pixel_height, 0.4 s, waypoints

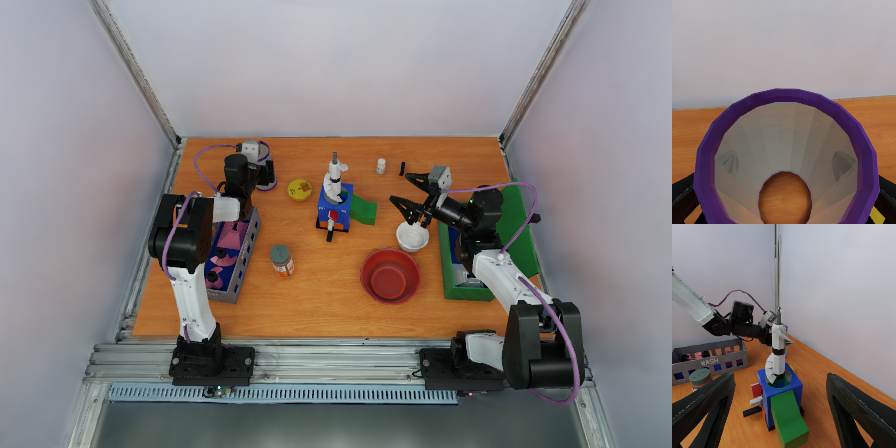R 144 680 492, -84 0 55, 55 -1 84, 68. L -245 849 726, 11 33 94, 99 0 -12, 74. Camera 966, -1 86 51, 100 1 0

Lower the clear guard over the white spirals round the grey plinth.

R403187286500500500501 L264145241495527501494
